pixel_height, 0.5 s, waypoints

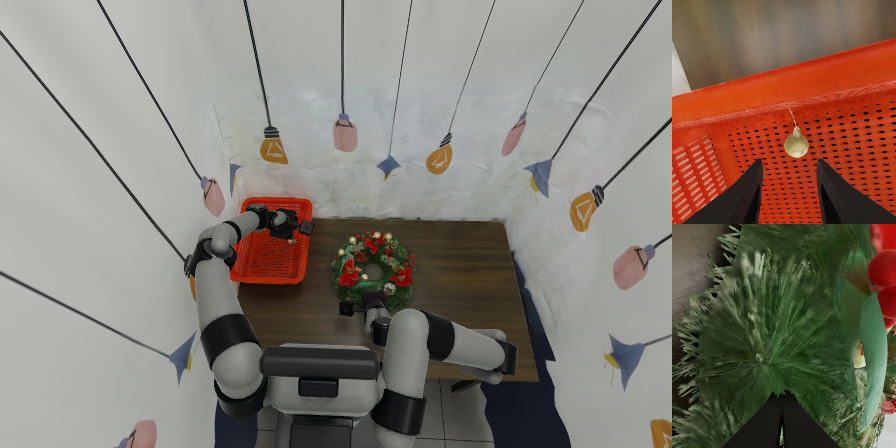R 102 1200 430, -8 73 67, -1 -68 74, 0. L -163 1141 638, 24 96 12, -29 19 -94, 33. Camera 1244, -1 86 51, 100 1 0

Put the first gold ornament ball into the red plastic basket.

R370300033496500500500 L307234145492495510501
